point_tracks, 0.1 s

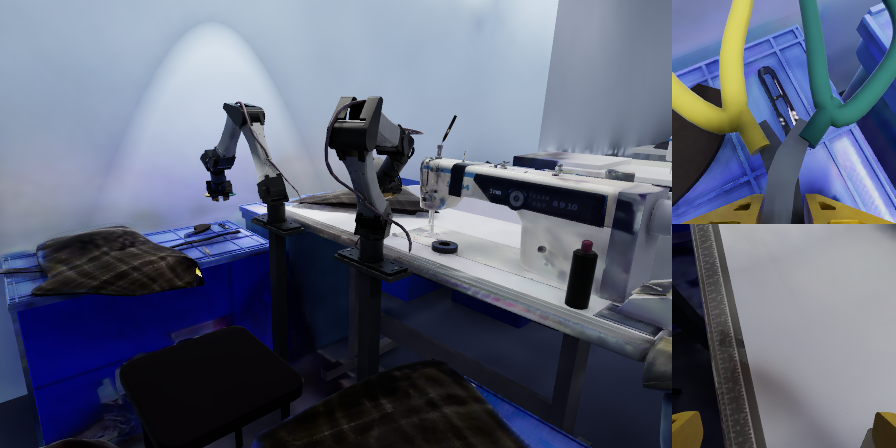R 114 -85 1312, -29 51 81, 91 -11 40, 70. L -487 -108 1808, -15 53 84, 97 -9 22, 14. Camera 410, 1 -96 -28
0: (388.4, 172.6, 1.215)
1: (360.1, 197.6, 1.294)
2: (385.6, 195.1, 1.330)
10: (218.6, 181.1, 1.708)
11: (225.1, 198.2, 1.812)
12: (216.8, 198.8, 1.804)

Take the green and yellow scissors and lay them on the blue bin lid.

10: (201.1, 190.3, 1.692)
11: (202.4, 206.9, 1.792)
12: (197.4, 207.4, 1.784)
